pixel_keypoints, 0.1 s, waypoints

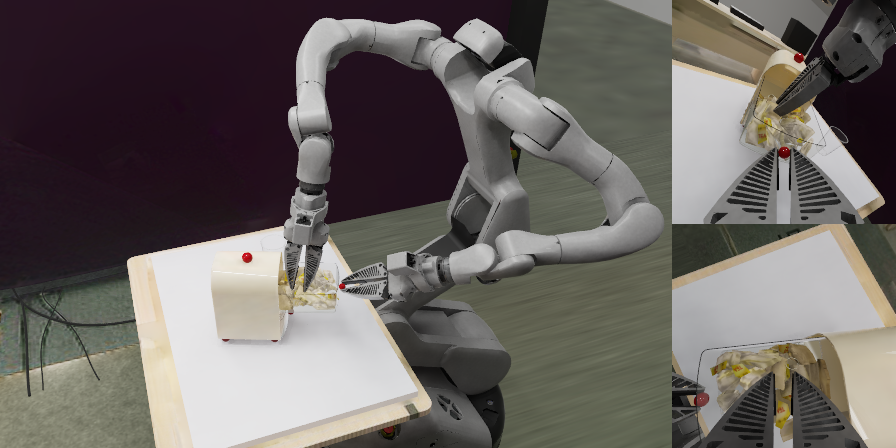R -87 143 1516, -13 91 40, -99 -16 4, 22. L 28 148 1524, -86 19 47, 4 -90 44, 14. Camera 1123, 0 -83 -56

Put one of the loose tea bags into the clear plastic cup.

R469526501474596500454591500 L557581500512585499511601501
